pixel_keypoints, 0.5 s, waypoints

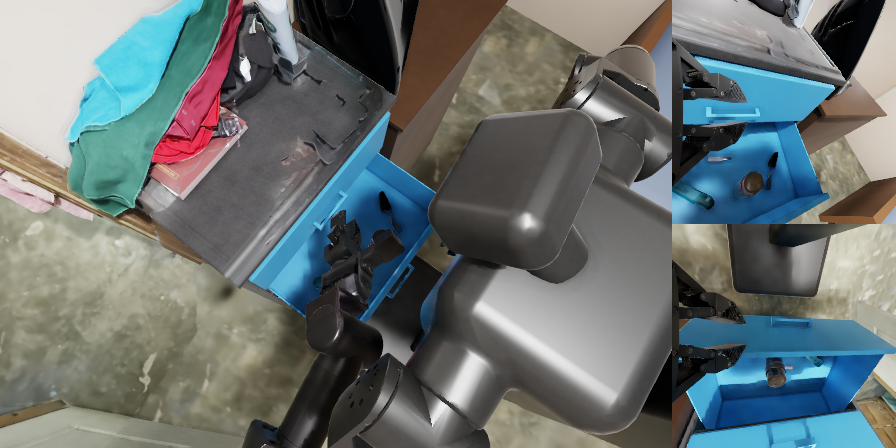R 312 62 1065, -59 15 79, -67 -64 -37, 30. L 24 -9 919, 2 -57 82, 65 63 42, 30. Camera 835, 0 -27 -96

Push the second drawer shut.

R644532529611545524603532528 L510542500518505502502484498
